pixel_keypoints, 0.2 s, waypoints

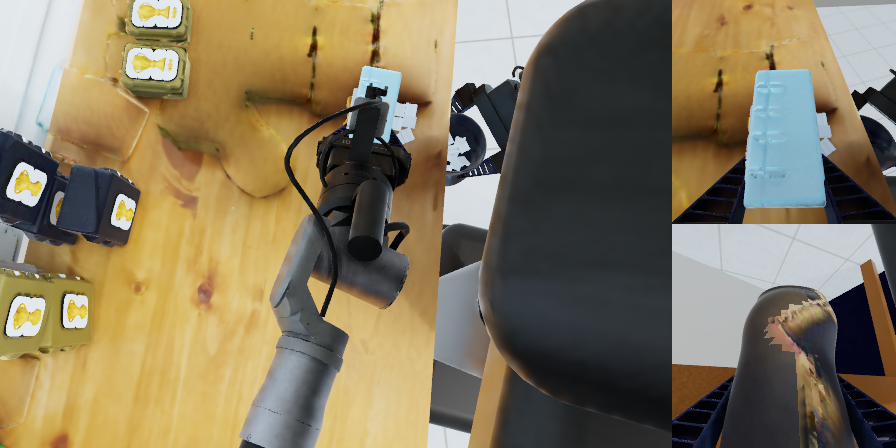R 195 -125 998, -67 43 61, 44 89 -14, 91. L 50 -137 845, 16 -66 73, 98 20 -3, 57. Camera 873, 0 -16 -99

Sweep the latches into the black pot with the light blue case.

R673335500604364497623418503 L543437499569369499545358499
